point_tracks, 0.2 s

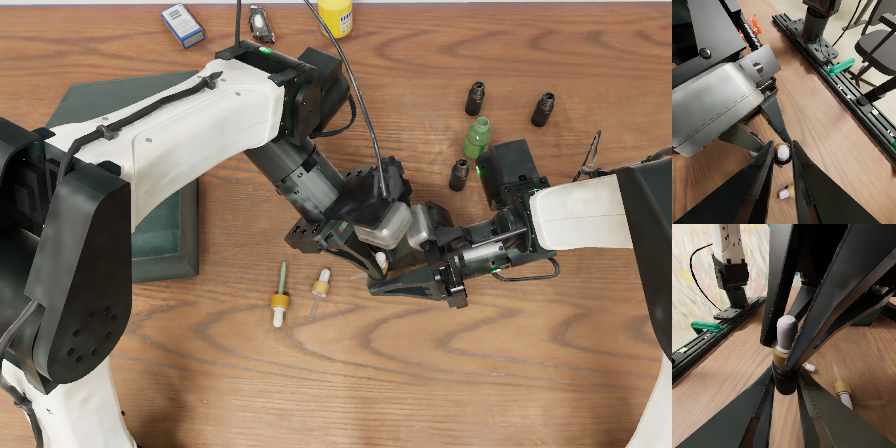R 48 61 662, -94 28 17, -18 -87 46, 22. L 45 39 622, 62 69 39, -55 73 -41, 19. Camera 711, -5 -44 -90
0: (482.8, 248.4, 0.642)
1: (382.4, 294.4, 0.652)
2: (374.7, 260.8, 0.672)
10: (306.9, 179.8, 0.575)
11: (368.9, 274.1, 0.614)
12: (387.8, 246.7, 0.630)

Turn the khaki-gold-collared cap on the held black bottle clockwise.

0: (483.5, 248.1, 0.642)
1: (382.4, 289.2, 0.658)
2: (376.9, 264.9, 0.672)
10: (315.6, 174.6, 0.583)
11: (362.9, 280.6, 0.615)
12: (400.4, 241.1, 0.633)
